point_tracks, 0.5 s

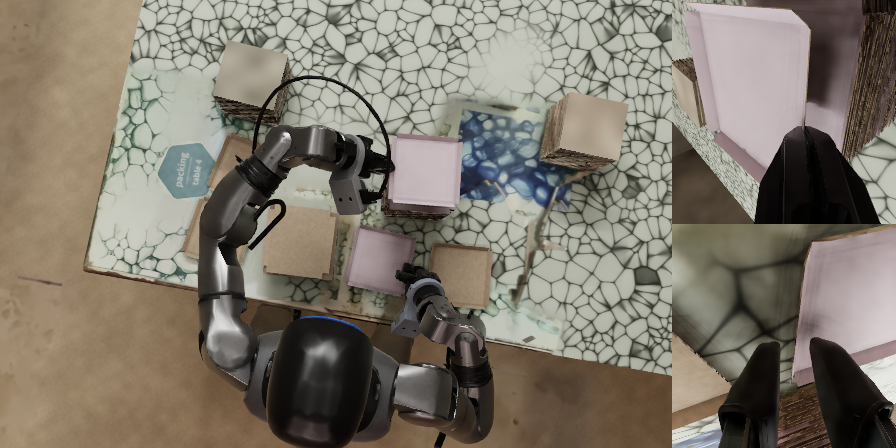R 135 80 1184, -16 -41 90, -93 -25 -28, 16. L 85 -90 1046, 70 13 70, -71 1 70, 0. Camera 1201, 0 -9 -100
0: (430.1, 302.9, 1.077)
1: (419.6, 270.6, 1.189)
2: (402.0, 266.1, 1.179)
10: (336.8, 152.0, 0.961)
11: (384.5, 168.0, 1.053)
12: (394.2, 167.1, 1.039)

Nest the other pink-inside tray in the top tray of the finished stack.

0: (430.2, 303.0, 1.079)
1: (415.2, 270.3, 1.190)
2: (405.4, 267.7, 1.184)
10: (350.1, 154.3, 0.968)
11: (383.1, 170.8, 1.073)
12: (394.0, 170.4, 1.062)
